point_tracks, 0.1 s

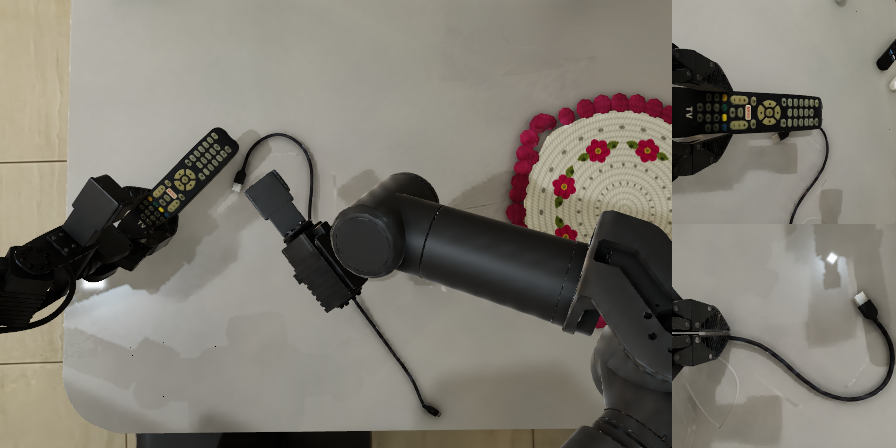R -17 48 871, -4 4 100, 79 -61 5, 4. L -254 -20 819, 33 -35 88, 72 69 0, 48. Camera 902, 4 -4 -100
0: (326.6, 257.0, 0.752)
1: (318.6, 260.6, 0.871)
2: (331.2, 250.8, 0.872)
10: (99.0, 241.5, 0.714)
11: (174.7, 226.2, 0.819)
12: (140.2, 193.4, 0.819)

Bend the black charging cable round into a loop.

0: (337.4, 267.8, 0.752)
1: (329.6, 269.7, 0.871)
2: (338.8, 260.2, 0.873)
10: (99.4, 240.7, 0.713)
11: (164.0, 214.7, 0.818)
12: (151.5, 202.9, 0.818)
